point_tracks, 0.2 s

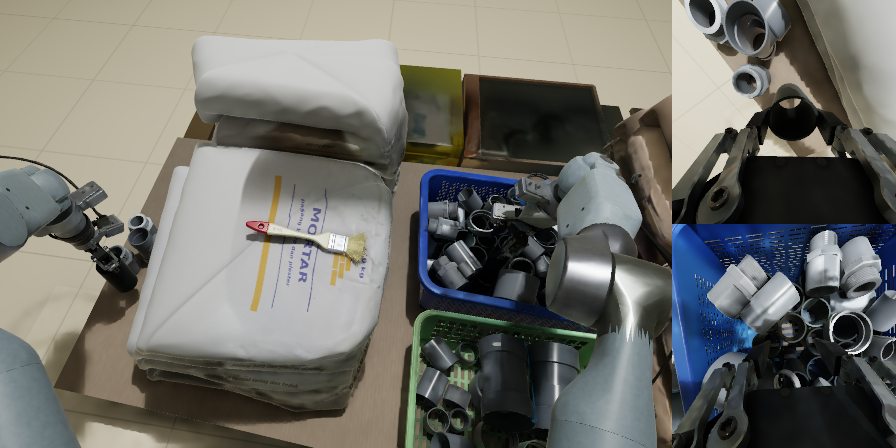R 385 57 998, -28 47 84, 19 -83 53, 64. L -543 104 981, -1 55 84, 78 53 -34, 57. Camera 1036, 0 -54 -84
0: (524.2, 224.2, 0.897)
1: (491.8, 261.8, 0.975)
2: (491.5, 232.7, 1.020)
10: (87.8, 241.8, 0.881)
11: (122.5, 275.8, 0.968)
12: (103.7, 258.2, 0.994)

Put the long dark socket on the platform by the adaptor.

0: (518.2, 226.9, 0.912)
1: (487.0, 263.5, 0.991)
2: (487.0, 235.2, 1.034)
10: (93.2, 246.9, 0.902)
11: (121.7, 274.7, 0.998)
12: (113.1, 266.6, 1.009)
